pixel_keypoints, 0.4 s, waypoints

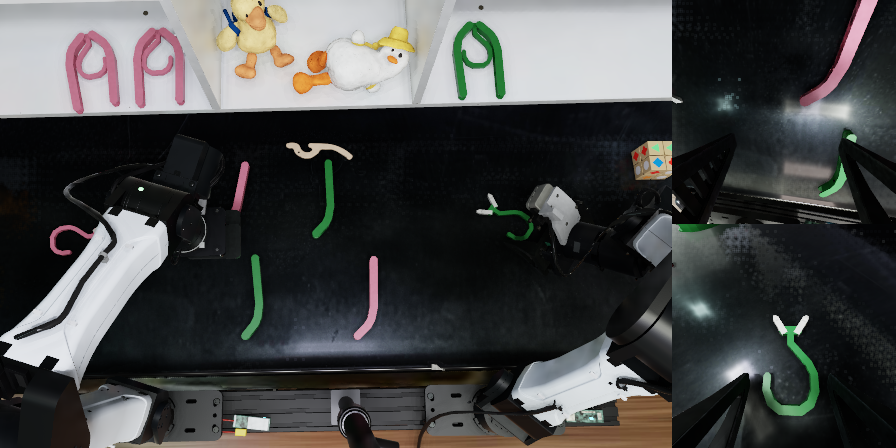R 299 5 906, -60 -21 77, 57 -79 23, 67. L -207 23 841, -8 14 99, 100 -2 8, 91. Camera 891, 1 -24 -97

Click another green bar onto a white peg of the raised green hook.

R756531500671539499698471501 L379509499435538491357548498
